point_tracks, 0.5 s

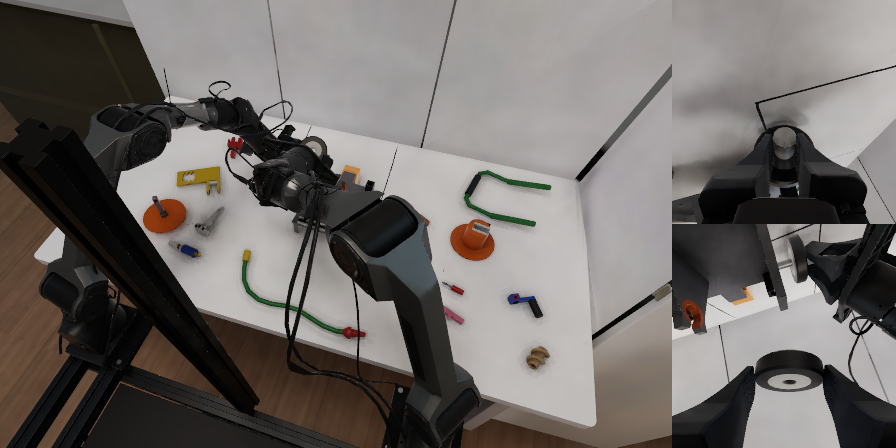R -52 -149 855, 23 -38 90, -88 -48 2, 62. L -102 -132 1022, 52 44 73, 34 -89 30, 20. Camera 799, 0 -57 -82
0: (292.6, 167.5, 0.748)
1: (328.2, 162.3, 0.855)
2: (294.1, 143.5, 0.856)
10: (264.1, 143.1, 0.934)
11: (298.1, 164.5, 1.028)
12: (292.3, 178.1, 1.016)

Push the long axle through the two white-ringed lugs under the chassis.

0: (292.6, 167.5, 0.748)
1: (319.7, 157.7, 0.855)
2: (302.5, 148.2, 0.856)
10: (268.3, 143.4, 0.932)
11: (300.6, 168.1, 1.023)
12: (297.6, 174.9, 1.017)
